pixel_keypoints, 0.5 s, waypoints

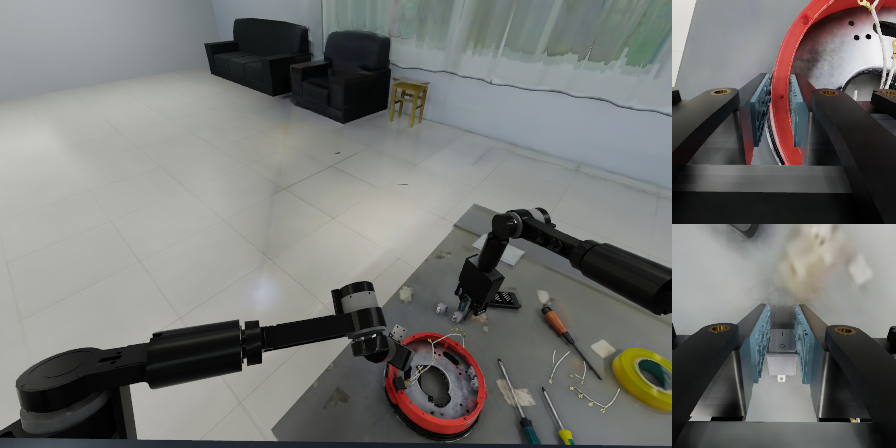R 392 268 883, 4 76 65, 40 58 -71, 18. L 158 321 739, 31 39 87, 83 33 -45, 15. Base. Camera 793, 1 -77 -64

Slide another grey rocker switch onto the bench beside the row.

R639595500622621506635642494 L555687500567693502556684498
